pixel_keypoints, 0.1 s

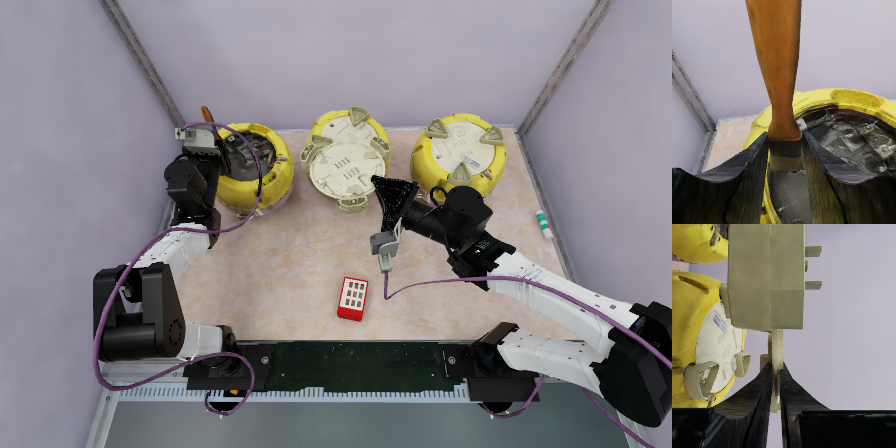R 79 -83 675, -87 -40 29, -5 -51 -86, 4. L -285 -197 797, 2 -92 40, 99 6 9, 24. Camera 852, -4 -50 -87

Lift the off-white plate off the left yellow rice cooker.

R603466491548433492549425500 L374435475387372483379371486
